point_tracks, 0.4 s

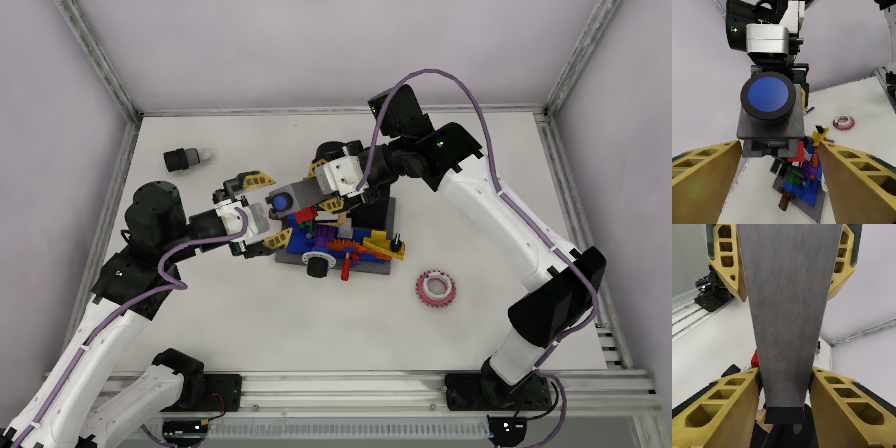R -28 -59 765, -85 30 43, -36 -93 -7, 42. L -93 -28 723, 86 -33 38, 34 94 6, 75. Camera 966, -2 -49 -87
0: (383.7, 163.5, 0.713)
1: (326.0, 206.0, 0.767)
2: (312.7, 171.4, 0.762)
10: (203.2, 232.2, 0.677)
11: (287.3, 234.6, 0.726)
12: (266.5, 177.8, 0.720)

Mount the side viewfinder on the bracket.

0: (384.7, 164.5, 0.714)
1: (324.0, 194.5, 0.772)
2: (319.8, 183.4, 0.771)
10: (203.0, 230.5, 0.674)
11: (287.7, 232.5, 0.722)
12: (266.8, 175.6, 0.715)
